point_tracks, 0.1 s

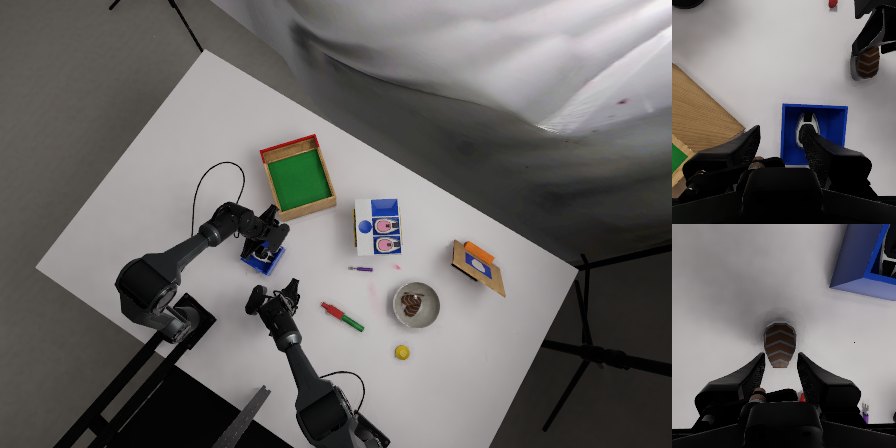R -142 238 1125, -2 18 98, 38 -91 17, 42. L -188 45 1122, 24 31 92, -49 86 -16, 54. Camera 1187, 0 -19 -98
0: (281.9, 308.0, 1.007)
1: (282.6, 316.7, 1.120)
2: (291.1, 296.4, 1.130)
10: (252.5, 226.8, 1.012)
11: (264.0, 250.6, 1.116)
12: (277.2, 228.5, 1.128)

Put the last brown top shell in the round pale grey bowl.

0: (282.8, 308.5, 1.009)
1: (284.0, 316.7, 1.122)
2: (291.8, 298.3, 1.132)
10: (253.5, 226.7, 1.009)
11: (264.2, 250.7, 1.113)
12: (278.1, 228.4, 1.125)
